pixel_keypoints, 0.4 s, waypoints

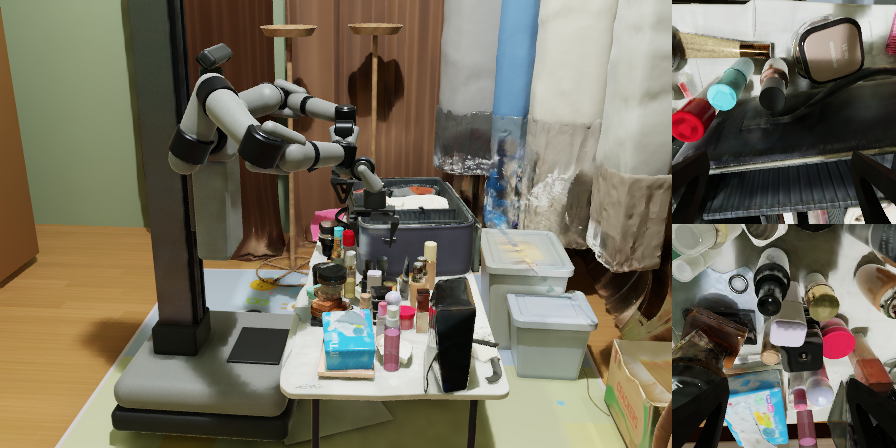R 96 47 1738, 0 98 21, 100 1 -8, 76. L 23 -86 2042, 1 94 35, 7 -35 93, 90. Camera 829, 0 -94 -34

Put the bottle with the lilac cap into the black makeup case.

R539506513524575510554575514
